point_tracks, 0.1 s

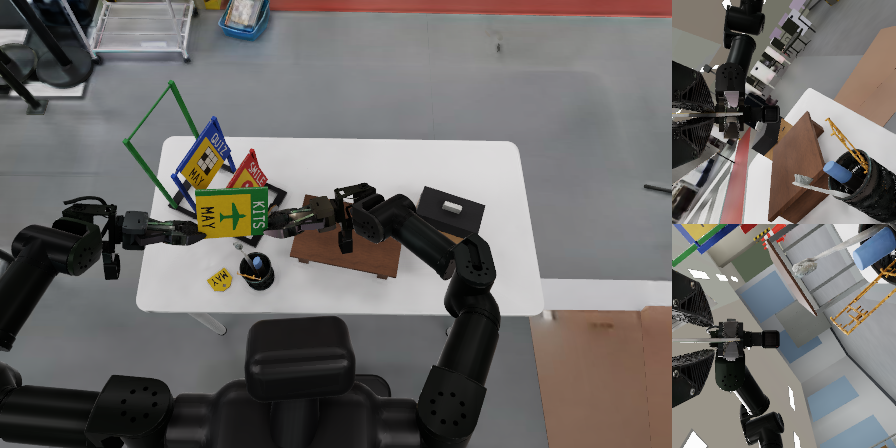R -167 9 1089, -96 24 -16, 26 53 -81, 23. L -313 22 1048, 94 6 34, -26 -52 81, 3. Camera 1315, 2 -37 -93
0: (314.7, 215.8, 1.108)
1: (265.5, 222.9, 1.106)
2: (267.9, 232.4, 1.072)
10: (145.4, 230.5, 1.007)
11: (201.2, 230.7, 1.057)
12: (201.4, 236.1, 1.038)

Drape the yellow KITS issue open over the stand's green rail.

0: (315.6, 216.1, 1.110)
1: (266.4, 223.2, 1.109)
2: (269.0, 232.9, 1.073)
10: (144.4, 230.2, 1.006)
11: (200.3, 230.5, 1.055)
12: (200.5, 235.2, 1.039)
